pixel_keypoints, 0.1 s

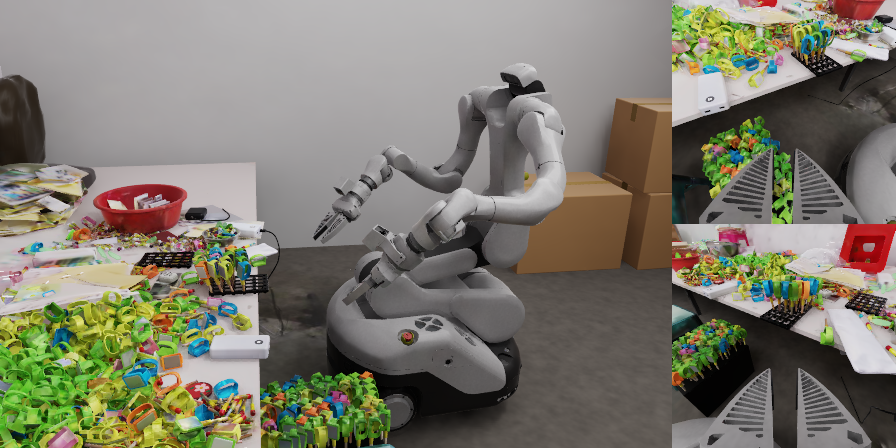R -51 44 2045, -62 72 -33, -67 -25 70, 32. L 38 191 1602, -63 59 50, 40 -32 86, 25. Base. Camera 829, 0 -94 -34

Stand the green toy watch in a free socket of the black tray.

R507482500491523498479516502 L545571500519603502510616498 B509502494
